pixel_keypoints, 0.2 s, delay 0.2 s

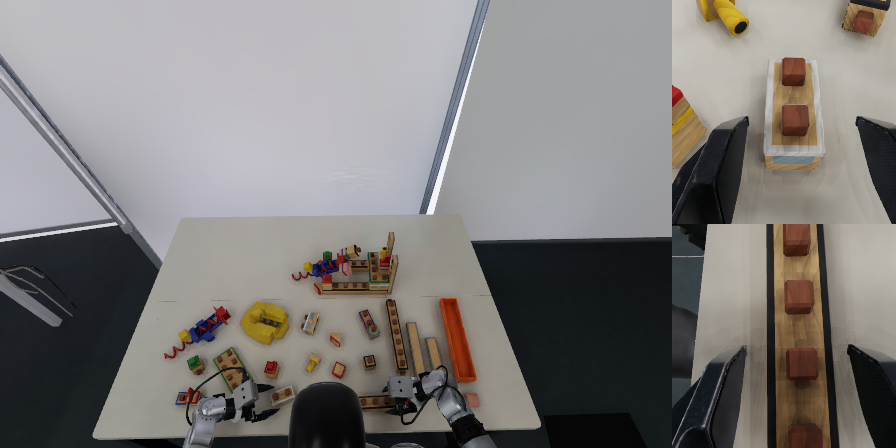R 139 478 884, -70 50 50, -4 -73 68, 48. L -171 473 884, 81 11 57, 36 67 -65, 54. Camera 1015, 0 -67 -74

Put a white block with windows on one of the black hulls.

R588747500553786497549740503 L396772507444783504436736509
